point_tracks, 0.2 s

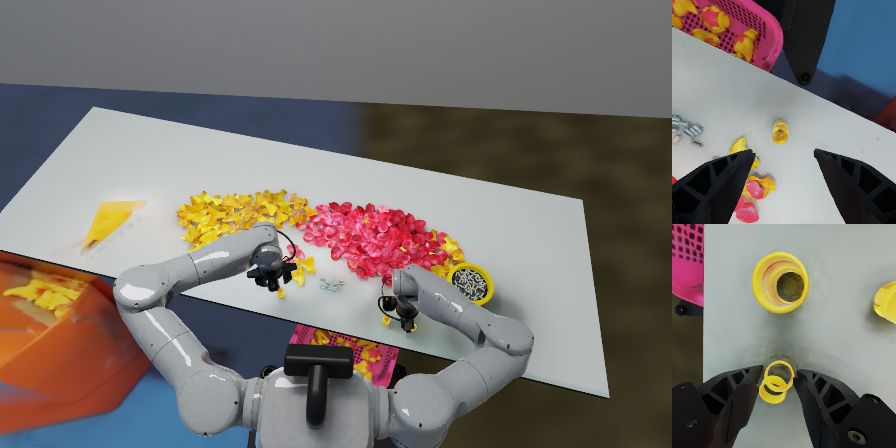R 243 335 1315, 8 66 74, 8 -75 66, 32. L -193 189 1245, -2 55 83, -98 16 -12, 49. Camera 1301, 2 -55 -84
0: (409.6, 305.0, 1.226)
1: (407.9, 330.1, 1.298)
2: (407.3, 316.0, 1.332)
10: (271.2, 265.8, 1.145)
11: (264.9, 284.9, 1.241)
12: (286.5, 281.1, 1.249)

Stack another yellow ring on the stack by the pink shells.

0: (409.2, 305.3, 1.228)
1: (407.5, 328.1, 1.305)
2: (407.0, 318.4, 1.329)
10: (271.2, 265.8, 1.145)
11: (264.7, 284.9, 1.240)
12: (286.7, 281.1, 1.249)
